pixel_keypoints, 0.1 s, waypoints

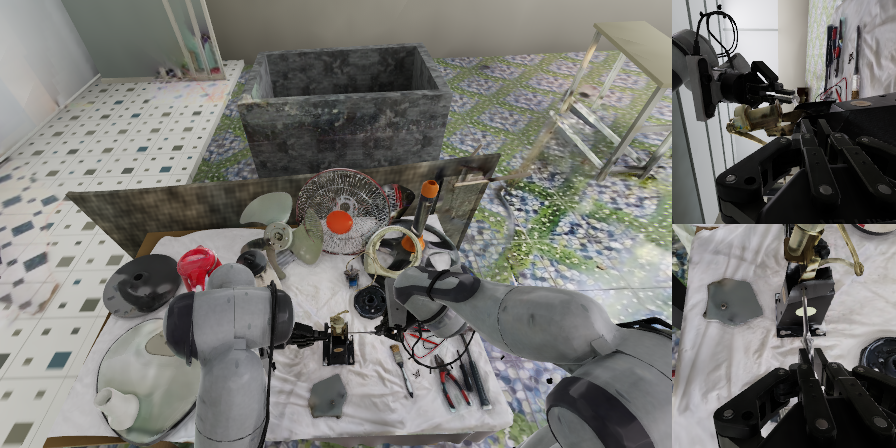R 130 318 995, -56 58 60, 0 -72 69, 10. L -38 339 1010, 100 -2 -2, 3 70 72, 11. Camera 1108, -3 -69 -72

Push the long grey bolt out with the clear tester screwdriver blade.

R567633505542664509541654501 L447667500487669496486664504
